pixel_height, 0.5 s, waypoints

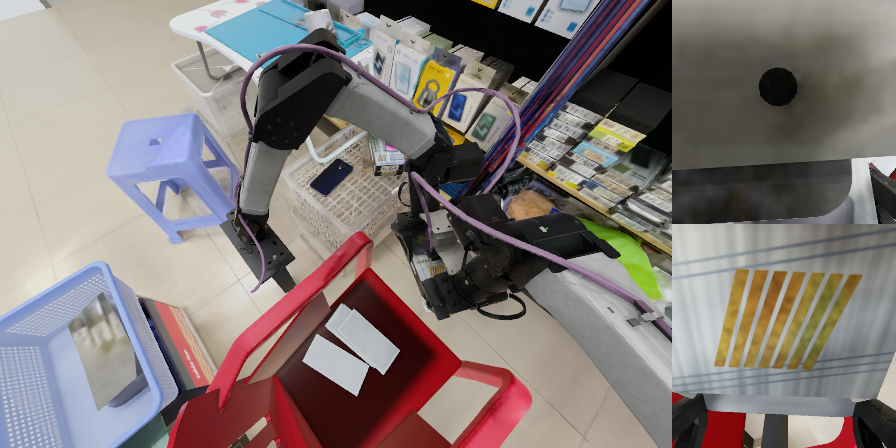R 219 488 94, -1 100 -6, 97 2 26, 75. L 195 486 193, 15 68 -72, -98 1 -20, 80. Camera 1044, 0 88 47, 100 0 0

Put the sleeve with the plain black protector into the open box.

R450301559501500500514 L428252557500500500496
